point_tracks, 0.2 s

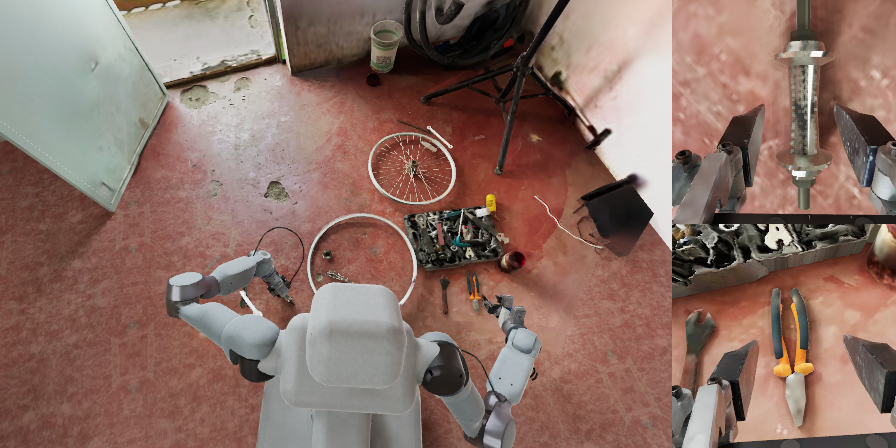R 663 312 1398, 4 -33 94, 100 6 -3, 58. L -243 324 1519, 19 56 80, -71 64 -28, 45. Camera 1557, 0 -40 -92
0: (502.0, 312.8, 1.284)
1: (480.6, 295.9, 1.399)
2: (498.9, 297.0, 1.397)
10: (275.5, 282.4, 1.422)
11: (278.9, 298.0, 1.510)
12: (289.4, 288.2, 1.528)

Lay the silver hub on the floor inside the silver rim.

0: (502.0, 312.8, 1.284)
1: (480.6, 295.8, 1.399)
2: (498.9, 296.9, 1.397)
10: (275.5, 282.9, 1.425)
11: (279.0, 298.4, 1.512)
12: (289.3, 288.9, 1.530)
